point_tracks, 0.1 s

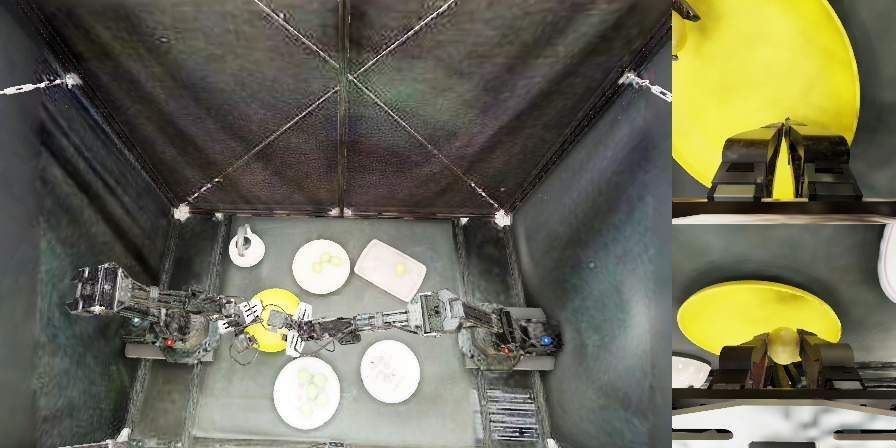R -157 327 1178, -58 22 78, -23 87 -42, 26. L -253 308 1230, 34 37 86, -86 50 12, 0. Camera 1252, 0 -45 -89
0: (305.3, 329.5, 1.084)
1: (287.3, 322.4, 1.188)
2: (282.9, 337.3, 1.168)
10: (236.6, 313.1, 1.126)
11: (255.1, 320.9, 1.231)
12: (260.2, 318.0, 1.228)

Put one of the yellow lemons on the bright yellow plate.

0: (298.0, 332.5, 1.086)
1: (278.2, 329.9, 1.181)
2: (276.5, 336.3, 1.173)
10: (234.7, 314.0, 1.130)
11: (252.1, 322.1, 1.236)
12: (257.3, 319.2, 1.234)
